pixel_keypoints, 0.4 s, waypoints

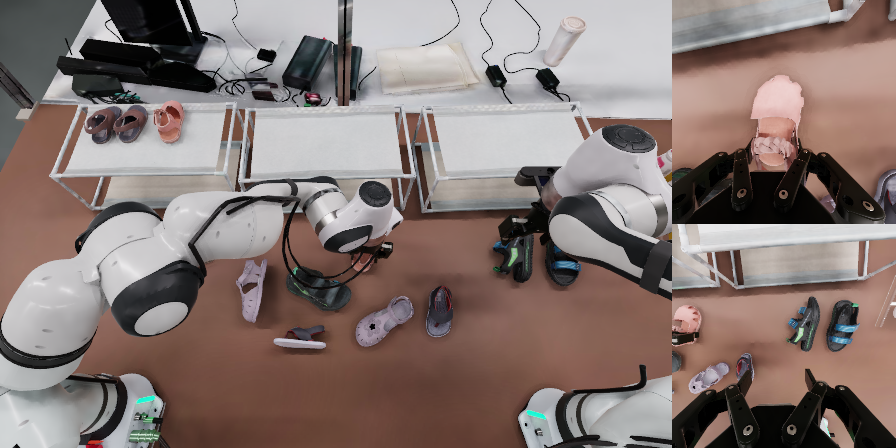R 434 42 843, 1 46 89, 100 -1 0, 85. L 83 98 1062, 1 45 89, 99 13 -7, 60. Camera 1012, 0 -46 -89

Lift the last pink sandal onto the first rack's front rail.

R712490500664527500707527500 L494508423502539431488536428
